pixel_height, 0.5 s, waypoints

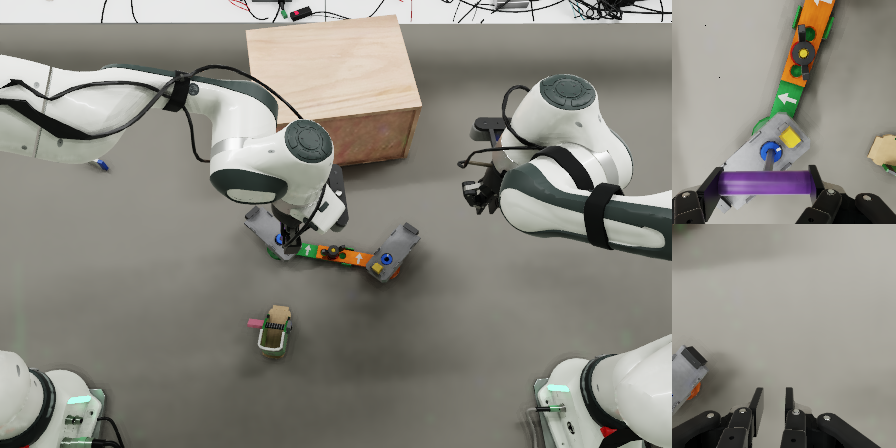R 311 853 408, 0 100 0, 100 0 2, 22. L -86 915 386, -17 98 4, 13 6 -99, 72. Camera 1028, 2 92 40, 100 -2 0

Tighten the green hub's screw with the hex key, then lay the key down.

R486208175 L286230117503474500460
